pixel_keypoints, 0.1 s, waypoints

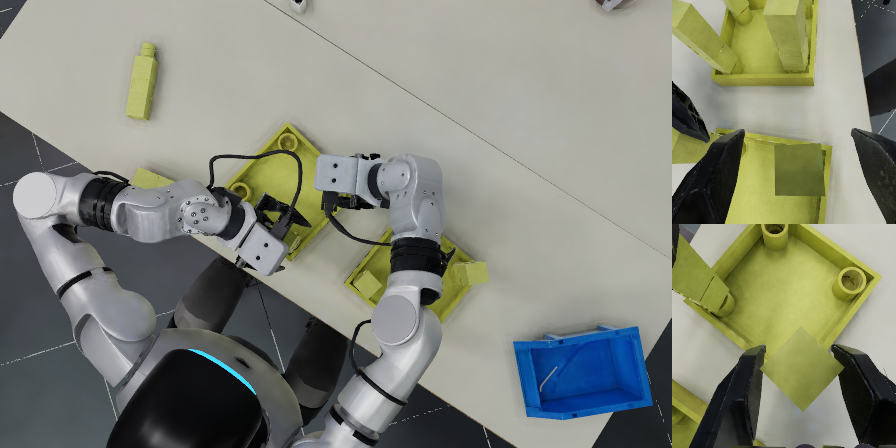R -1 -60 933, -58 -1 82, 9 -99 5, 42. L -65 30 902, 66 30 68, -54 82 16, 69. Camera 1043, 0 -5 -100

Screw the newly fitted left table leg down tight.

R551437504499453505501433503 L393503494434569508468489508
